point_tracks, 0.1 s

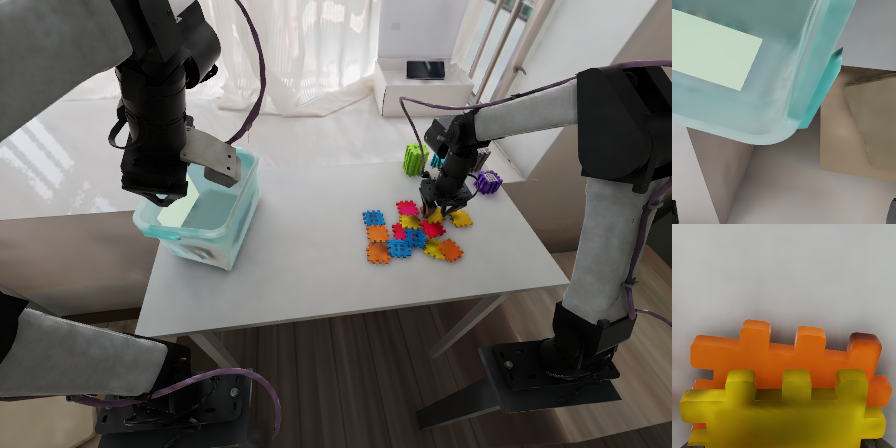R 250 -27 738, -5 64 77, 99 -8 13, 43. L -249 -63 425, -40 45 80, 12 89 -44, 61. Camera 560, 5 -63 -78
0: (451.6, 177.1, 0.646)
1: (423.0, 214.1, 0.734)
2: (446.4, 212.3, 0.742)
10: (157.9, 120.7, 0.329)
11: (161.3, 205.1, 0.407)
12: (169.3, 159.0, 0.443)

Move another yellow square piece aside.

0: (451.5, 176.9, 0.646)
1: (425.8, 213.7, 0.735)
2: (443.6, 212.4, 0.741)
10: (157.6, 120.6, 0.329)
11: (161.2, 205.3, 0.407)
12: (169.3, 158.6, 0.443)
